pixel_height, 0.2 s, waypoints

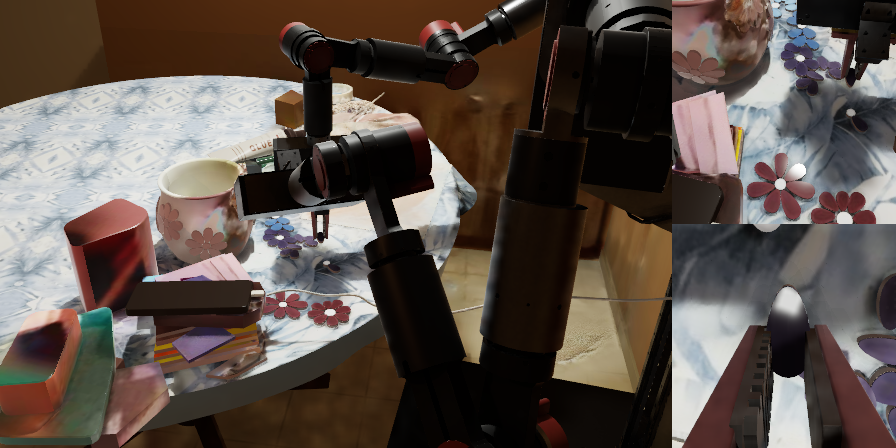R -29 623 982, 0 100 -1, -100 0 -10, 10. L -67 459 793, -20 57 80, 97 0 25, 70. Camera 666, 0 53 85, 100 1 0

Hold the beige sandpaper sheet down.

R321217039498512501490 L286201207
